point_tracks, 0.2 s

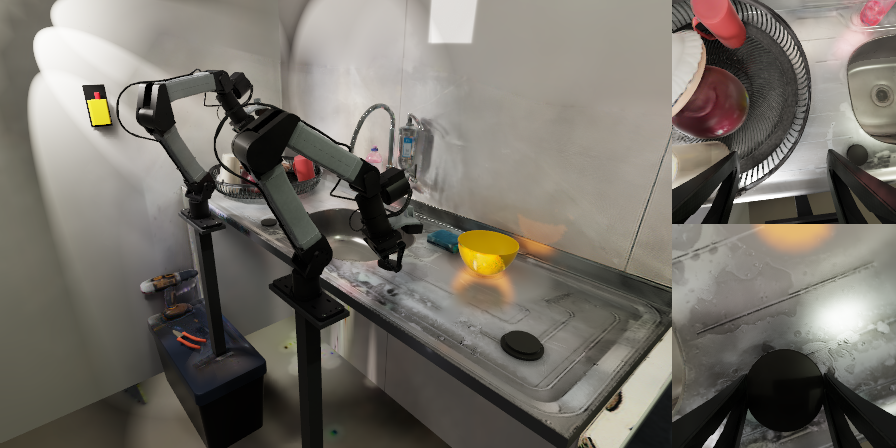R 134 92 1036, 34 83 44, 31 34 -89, 62. L -289 -298 1491, 43 68 59, 55 32 -77, 72. Camera 664, 0 -92 -39
0: (376.1, 220.6, 0.984)
1: (383.6, 254.5, 1.073)
2: (397.9, 268.4, 1.000)
10: (235.4, 111.6, 1.420)
11: (260.1, 142.2, 1.455)
12: (249.6, 137.9, 1.526)

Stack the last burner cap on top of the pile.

0: (390.8, 213.7, 0.960)
1: (404.8, 245.7, 1.048)
2: (417.7, 259.8, 0.977)
10: (235.4, 111.5, 1.420)
11: (260.2, 142.1, 1.455)
12: (249.7, 137.8, 1.526)
